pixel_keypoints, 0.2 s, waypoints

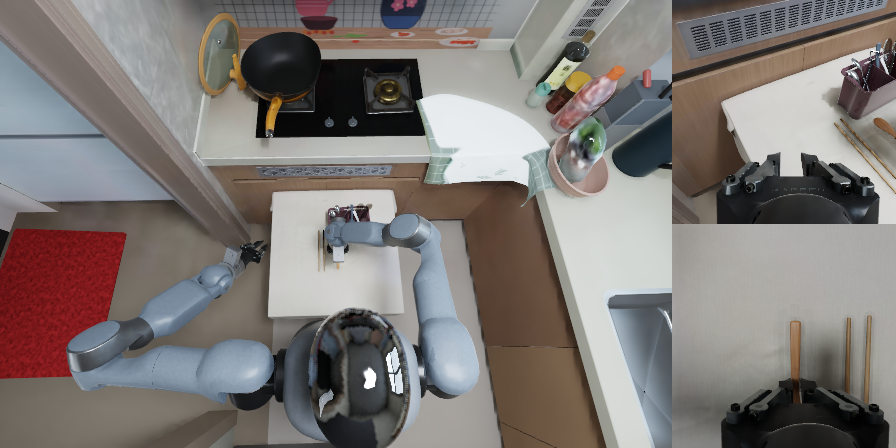R 8 140 1426, 0 35 94, -100 2 -1, 9. L -288 78 1251, 33 -34 88, 88 44 -16, 23. Camera 1416, 1 -35 -94

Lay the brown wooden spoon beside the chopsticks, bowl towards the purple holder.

R502536507504546506501547506 L412548500435533499424524501
